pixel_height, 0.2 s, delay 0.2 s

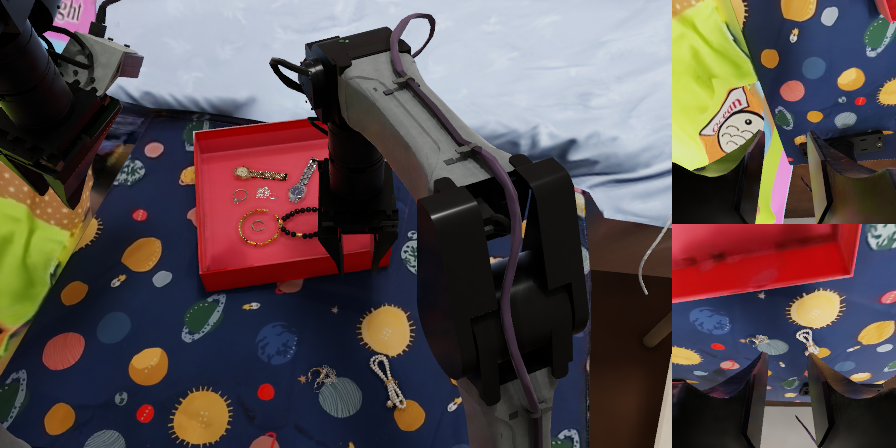R 24 614 358, 2 100 -8, 100 -2 0, 32. L -286 506 381, 0 99 12, 89 6 -44, 35. Camera 708, 0 83 55, 100 0 0

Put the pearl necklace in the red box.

R389345081508470504501 L059187202500500500501
